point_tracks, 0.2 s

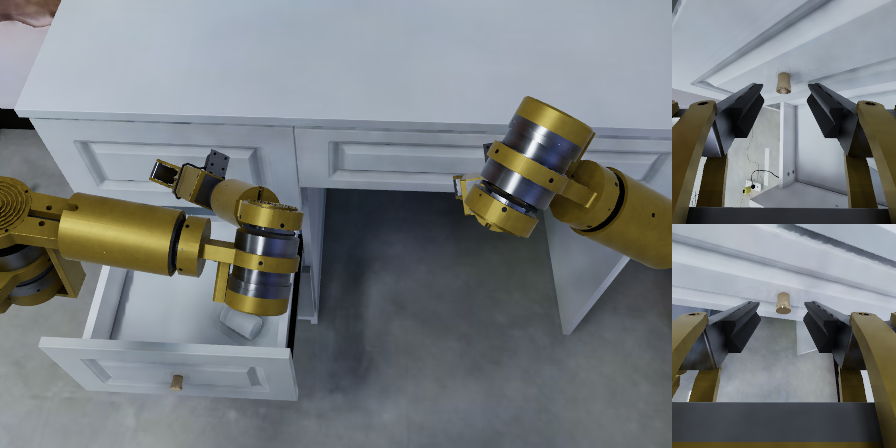R 235 -67 894, 25 -15 96, 96 -13 -27, 47. L -232 -65 940, -45 -15 88, 81 34 47, 47. Camera 649, 0 -54 -84
0: (499.9, 184.7, 0.779)
1: (476.0, 180.9, 0.903)
2: (523.6, 174.1, 0.885)
10: (203.5, 189.3, 0.835)
11: (202.9, 189.2, 0.956)
12: (161.6, 172.7, 0.925)

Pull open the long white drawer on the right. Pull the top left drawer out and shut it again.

0: (501.9, 183.5, 0.800)
1: (478.6, 180.9, 0.924)
2: (525.7, 174.0, 0.906)
10: (199.0, 188.6, 0.854)
11: (198.6, 188.7, 0.975)
12: (157.4, 172.6, 0.943)
